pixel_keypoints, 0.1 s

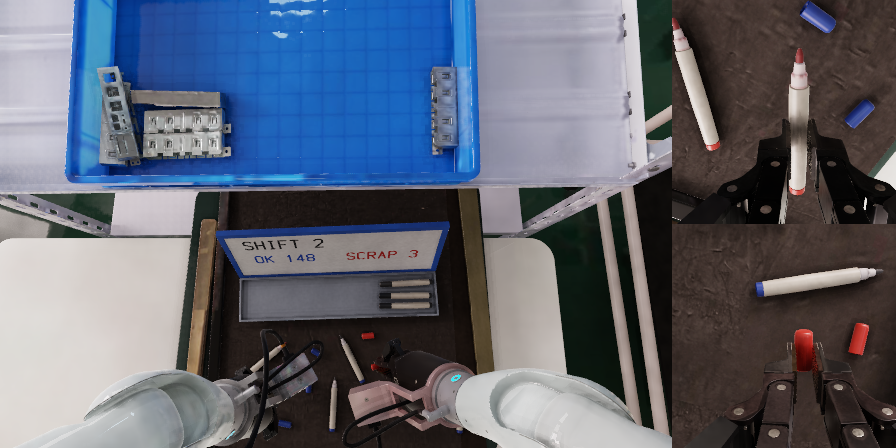R 80 252 741, -27 18 95, -31 -95 9, 10. L -115 307 737, 10 30 95, 50 81 -31, 9. Camera 871, -5 -22 -97

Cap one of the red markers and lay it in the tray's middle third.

R576731479543719480541702480 L413759481439756485436739482
